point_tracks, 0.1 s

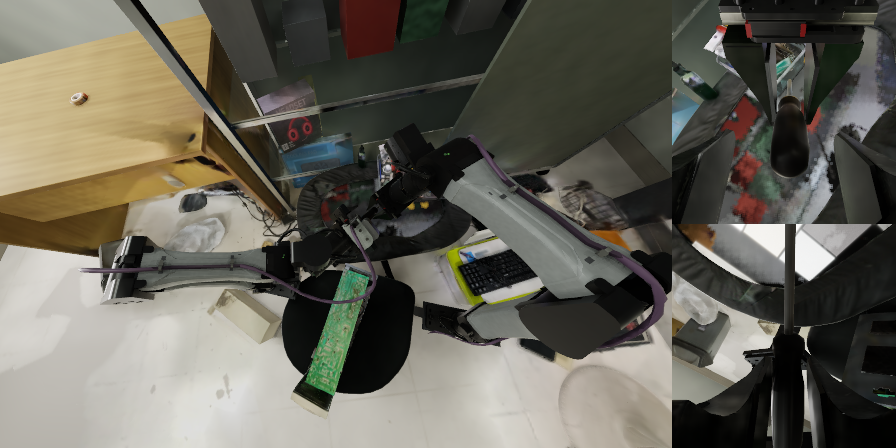R 108 -37 529, -21 18 96, 62 78 -1, 24. L 73 -14 500, 74 -60 31, 62 78 2, 69. Camera 657, -10 -35 -93
0: (396.6, 197.4, 0.413)
1: (369.5, 204.9, 0.529)
2: (379.2, 217.0, 0.528)
10: (329.5, 247.2, 0.462)
11: (373.8, 231.7, 0.501)
12: (352.9, 205.5, 0.499)

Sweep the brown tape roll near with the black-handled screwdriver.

0: (396.9, 197.4, 0.413)
1: (371.9, 208.0, 0.528)
2: (376.3, 213.6, 0.528)
10: (329.9, 246.6, 0.461)
11: (374.6, 231.3, 0.498)
12: (353.8, 204.8, 0.497)
